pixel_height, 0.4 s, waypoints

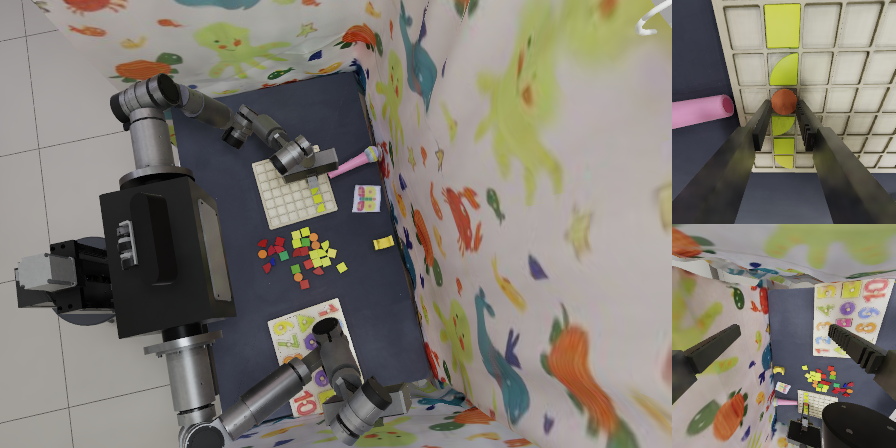R 100 1120 -173, 28 96 5, -94 28 -20, 92. L -74 1421 398, 1 100 0, -96 1 -27, 24. Camera 1439, 0 98 18, 100 0 0

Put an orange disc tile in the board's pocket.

L312179020500500500476
